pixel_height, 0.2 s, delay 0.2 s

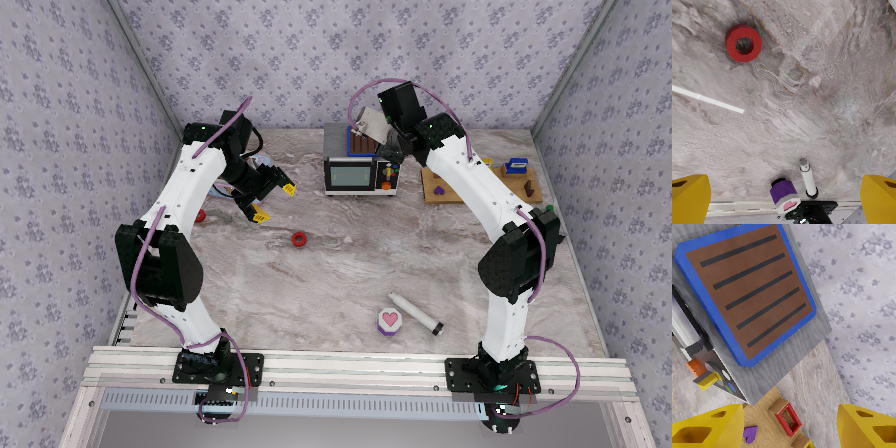R 115 644 631, -7 70 71, 43 -62 65, 44. L -152 707 496, 46 88 4, 73 -41 55, 69. Camera 906, -2 85 53, 100 2 0

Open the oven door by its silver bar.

R369152231493479470497 L259205199528511522501
